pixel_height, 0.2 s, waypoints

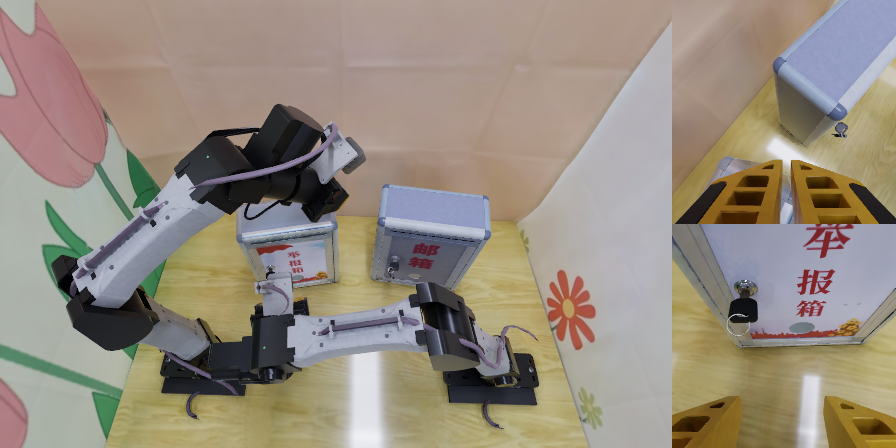R -119 714 254, -8 64 76, 99 -2 12, 42. L -5 522 388, 58 72 38, 55 0 -84, 3. Camera 873, -2 85 53, 100 2 0

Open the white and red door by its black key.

R278292163512503500499 L339193351501500500499
